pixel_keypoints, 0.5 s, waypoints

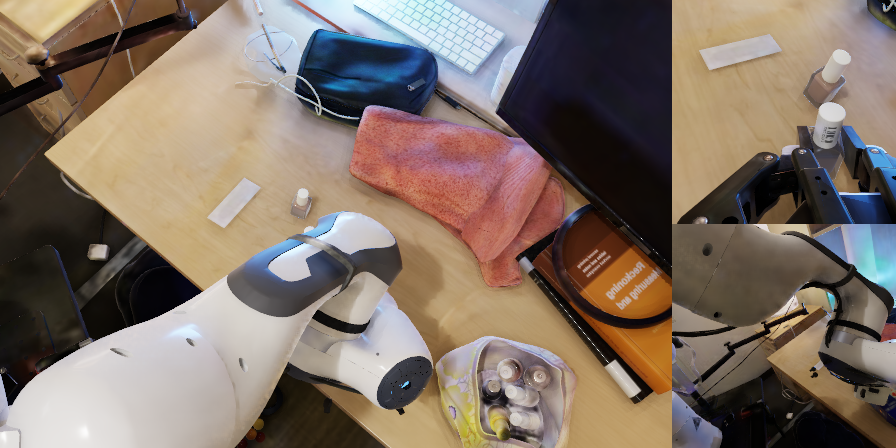R -33 30 938, -31 -40 86, 89 -45 11, 28. Camera 923, 0 -43 -90

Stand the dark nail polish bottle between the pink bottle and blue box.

R513614525484540513496534511
